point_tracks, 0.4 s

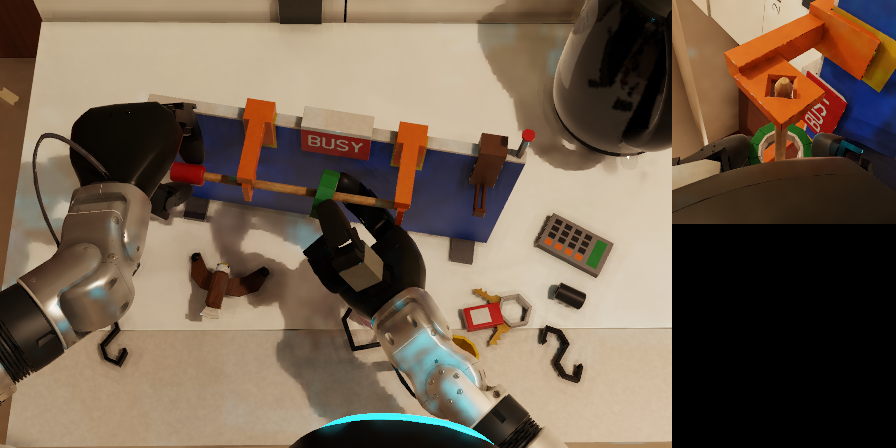R -1 -27 773, -47 -81 -35, 15 -46 88, 44, tips -31 56 128, -29 108 123, -56 44 54. L -137 -47 775, 25 20 95, 16 -97 17, 17, tips 6 74 129, 2 96 132, 43 41 59. Camera 871, 2 -40 -92
0: (394.0, 297.1, 0.814)
1: (329.6, 209.7, 0.744)
2: (339.9, 179.7, 0.801)
3: (-0.031, 0.056, 0.128)
4: (-0.029, 0.108, 0.123)
5: (-0.056, 0.044, 0.054)
10: (122.7, 132.6, 0.662)
11: (190.3, 153.6, 0.778)
12: (182.7, 192.2, 0.772)
13: (0.006, 0.074, 0.129)
14: (0.002, 0.096, 0.132)
15: (0.043, 0.041, 0.059)

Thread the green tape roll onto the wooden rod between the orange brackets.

0: (394.1, 297.0, 0.814)
1: (330.7, 206.4, 0.750)
2: (338.9, 182.6, 0.795)
4: (-0.029, 0.109, 0.124)
10: (131.6, 133.7, 0.662)
11: (196.2, 162.9, 0.777)
12: (192.1, 183.9, 0.774)
14: (0.002, 0.097, 0.132)
